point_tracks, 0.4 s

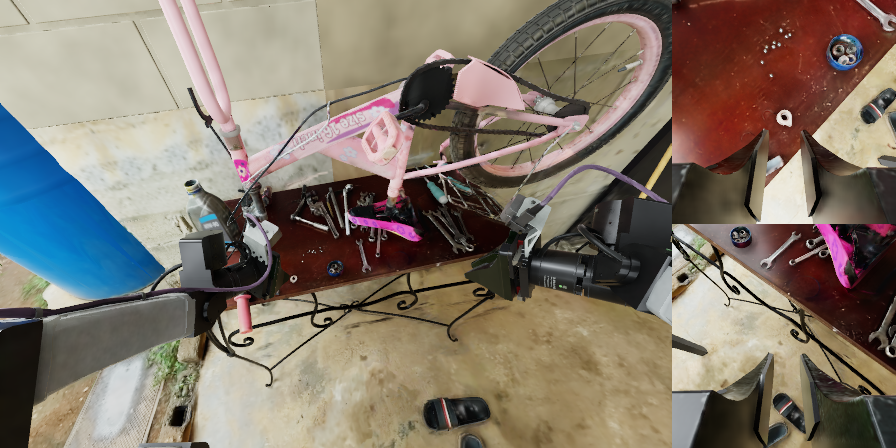R 254 83 464, -66 -10 75, 65 -57 49, 23. L -129 114 591, 54 -18 82, 81 38 -45, 28. Camera 558, -7 -69 -72
0: (561.7, 288.5, 0.374)
1: (470.4, 277.2, 0.453)
2: (479.5, 261.5, 0.475)
10: (236.1, 293.7, 0.492)
11: (288.0, 277.9, 0.580)
12: (273.3, 268.2, 0.602)

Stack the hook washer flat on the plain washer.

0: (561.6, 288.4, 0.374)
1: (470.3, 277.3, 0.453)
2: (479.4, 261.6, 0.475)
10: (171.1, 315.8, 0.387)
11: (246.2, 302.6, 0.477)
12: (230.9, 288.7, 0.501)
